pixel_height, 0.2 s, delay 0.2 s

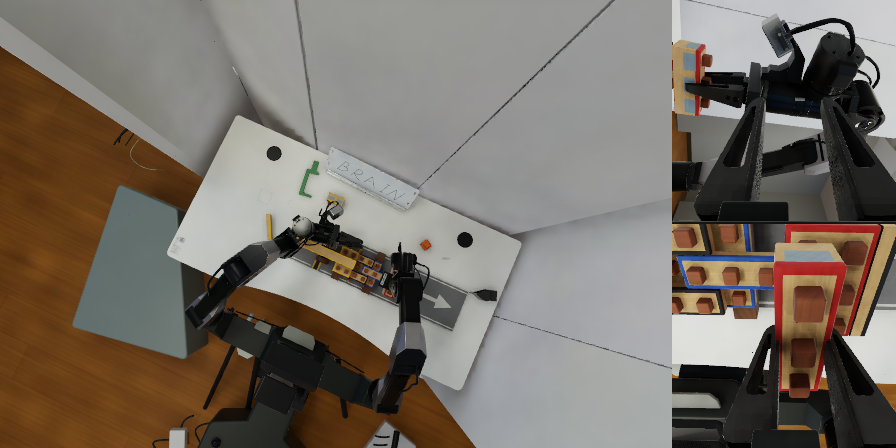R 192 1274 -64, 0 100 0, 92 0 -40, 31. L 71 1182 65, 96 -7 -26, 0 -97 24, 40. Camera 1430, 0 99 11, 100 0 0

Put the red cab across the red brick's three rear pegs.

R394284146500500499469 L358243248500500500499
